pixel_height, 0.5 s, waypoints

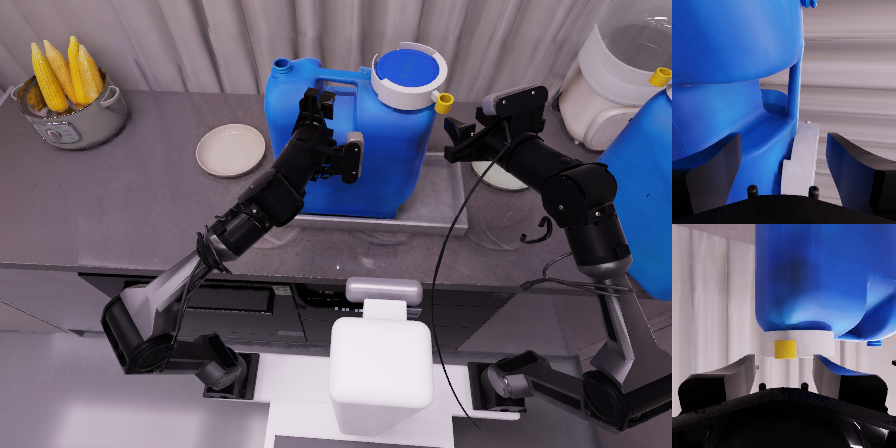R 209 446 469, -37 31 88, -92 0 -39, 54. L -20 465 503, 31 19 93, 6 -98 18, 65. Camera 857, -1 85 52, 100 1 0

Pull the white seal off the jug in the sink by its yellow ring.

R460112412500500500499 L340092383501499499501
